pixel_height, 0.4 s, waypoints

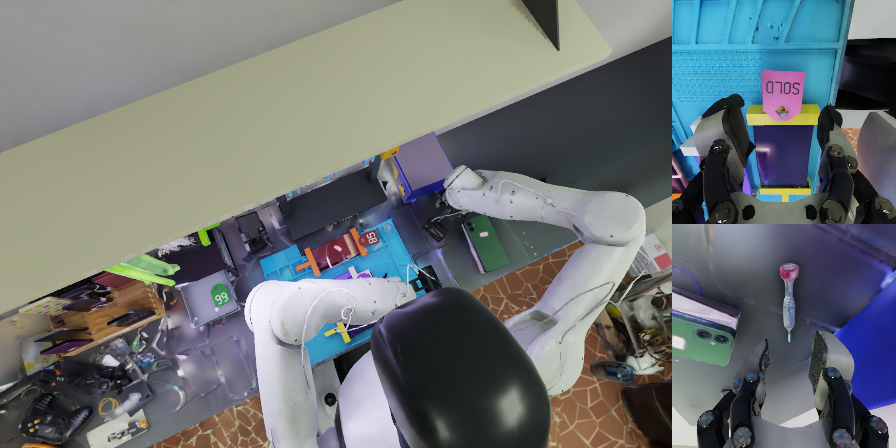R 348 1165 373, 9 99 9, -71 0 70, 40. L 182 1159 94, 21 97 10, 42 1 -91, 62. Camera 1228, 0 96 27, 100 0 0

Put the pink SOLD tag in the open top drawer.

R449208063500500500499 L401299039500507500499
